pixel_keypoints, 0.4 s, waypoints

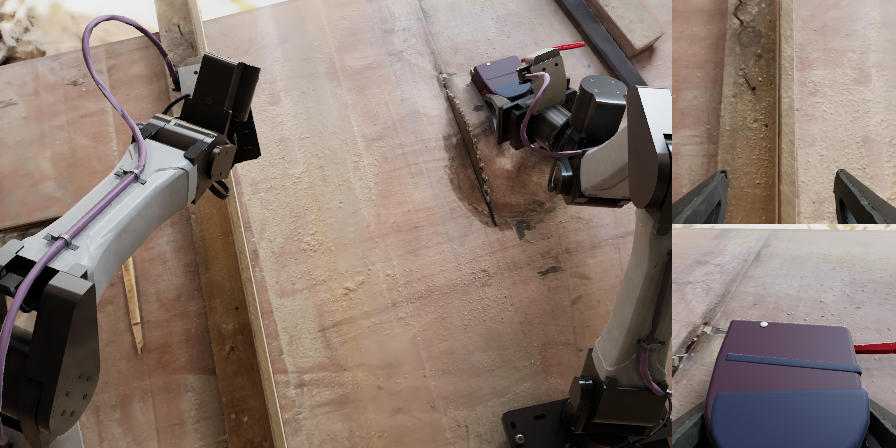R 261 -199 1035, -41 -60 68, 90 -39 20, 67. L -160 -120 901, -15 -24 96, 97 -21 9, 55. Camera 895, 0 -39 -92

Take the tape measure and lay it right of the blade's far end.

R722364501657314505683297498 L377381500405356500353371500
